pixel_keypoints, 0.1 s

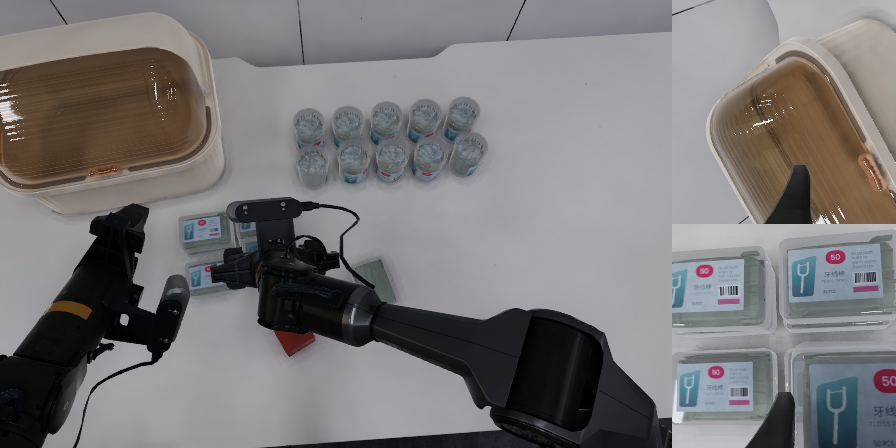R -92 46 760, -20 -12 97, 98 -10 18, 80. L -240 18 621, 7 -57 82, -37 75 55, 72. Camera 845, 0 -34 -94

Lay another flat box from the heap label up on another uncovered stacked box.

R428593538398558539462545524 L232626486275575494280475498
